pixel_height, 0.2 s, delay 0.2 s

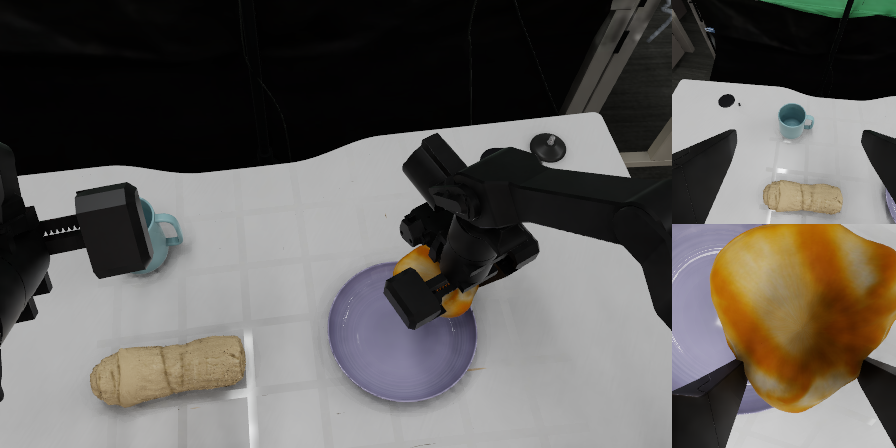R 148 726 339, -1 100 1, 86 0 52, 69. L -242 432 266, -19 64 74, 97 1 24, 86. Camera 801, 0 85 52, 100 0 0

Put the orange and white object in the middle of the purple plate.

R407337061500519500493 L036223369
